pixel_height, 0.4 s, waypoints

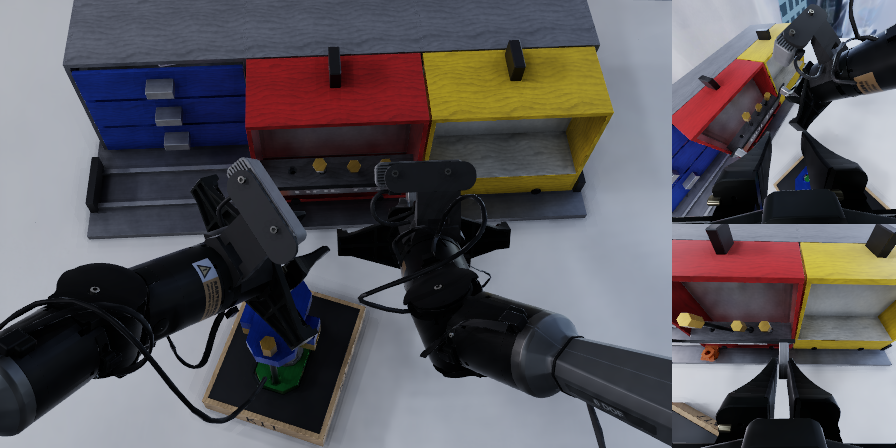R 82 647 374, -4 61 79, 100 0 5, 10. L -26 582 306, 61 54 58, 54 24 -80, 32. Camera 755, 0 88 48, 100 0 0

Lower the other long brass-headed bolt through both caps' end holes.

R413210108500500500490 L294175163527539504501
